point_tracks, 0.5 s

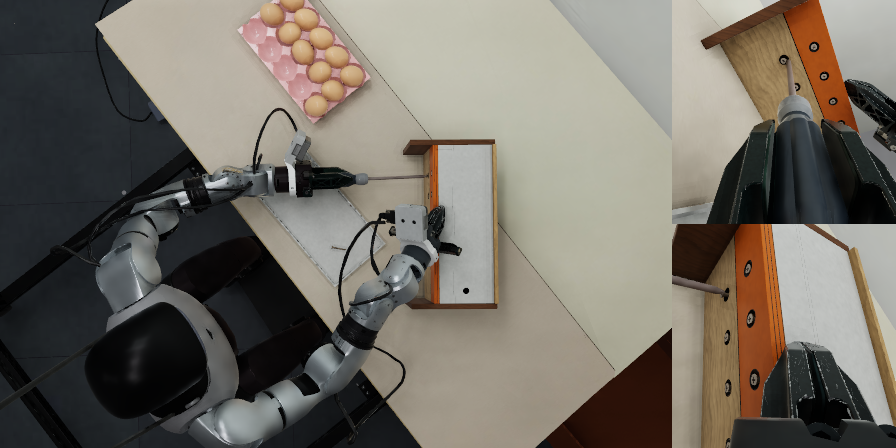R 183 -22 1093, 46 -71 53, 82 11 -57, 0. L 18 -86 1150, 100 -4 4, 5 37 -93, 26. Camera 1221, 0 -4 -100
0: (413.1, 262.3, 1.030)
1: (435.2, 210.7, 1.099)
2: (445.6, 211.8, 1.087)
10: (280.5, 179.6, 1.146)
11: (346.6, 181.0, 1.129)
12: (345.1, 173.6, 1.171)

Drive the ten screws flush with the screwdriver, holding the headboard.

0: (411.0, 262.9, 1.039)
1: (431.0, 212.7, 1.112)
2: (441.4, 213.7, 1.101)
10: (280.6, 179.1, 1.146)
11: (346.3, 178.2, 1.143)
12: (345.4, 174.9, 1.161)
